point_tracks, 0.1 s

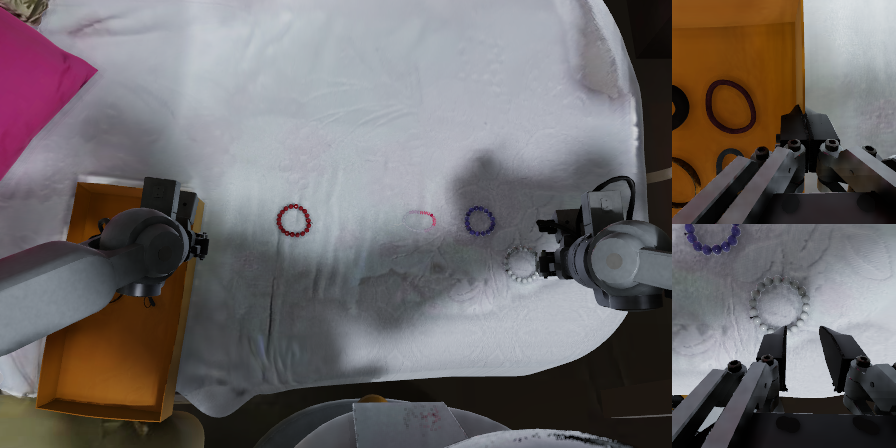R 345 67 1061, -2 9 100, 100 -4 2, 28. L -238 29 1083, 1 0 100, 99 12 -1, 3. Camera 1099, 0 -31 -95
0: (575.0, 263.0, 0.942)
1: (532.5, 265.9, 1.061)
2: (561.5, 264.7, 1.062)
10: (175.0, 243.5, 0.963)
11: (200.1, 242.2, 1.083)
12: (186.6, 240.5, 1.083)

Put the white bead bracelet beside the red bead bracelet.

0: (567.8, 261.1, 0.979)
1: (527.8, 264.1, 1.098)
2: (556.4, 263.3, 1.099)
10: (174.9, 243.4, 0.963)
11: (199.3, 242.0, 1.083)
12: (187.3, 240.5, 1.083)
